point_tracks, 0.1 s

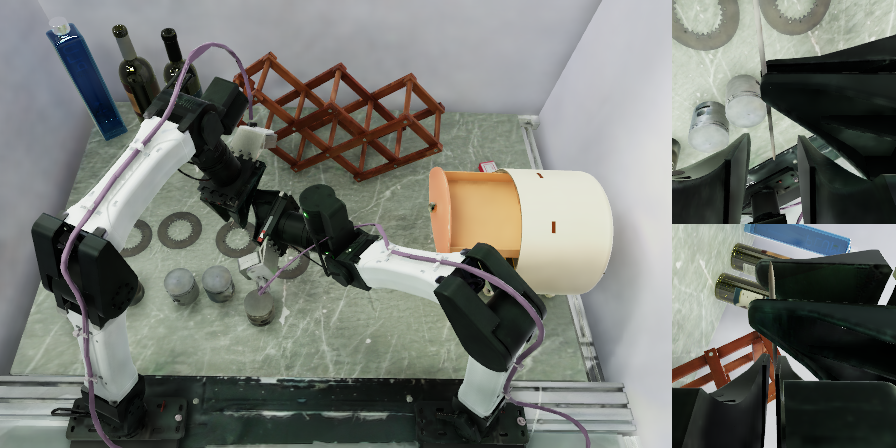R -151 -47 887, -89 -24 40, -26 -46 -85, 2. L -180 -16 875, 23 45 86, 86 32 -40, 32. Camera 944, 4 -52 -85
0: (310.3, 213.6, 0.840)
1: (256.0, 201.2, 0.897)
2: (251.1, 195.1, 0.878)
10: (205.5, 180.2, 0.771)
11: (247.8, 219.8, 0.864)
12: (225.2, 210.9, 0.885)

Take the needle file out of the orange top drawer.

0: (310.6, 214.2, 0.841)
1: (256.5, 201.8, 0.898)
2: (252.1, 196.2, 0.881)
10: (205.4, 180.2, 0.771)
11: (247.6, 219.7, 0.864)
12: (225.0, 210.8, 0.885)
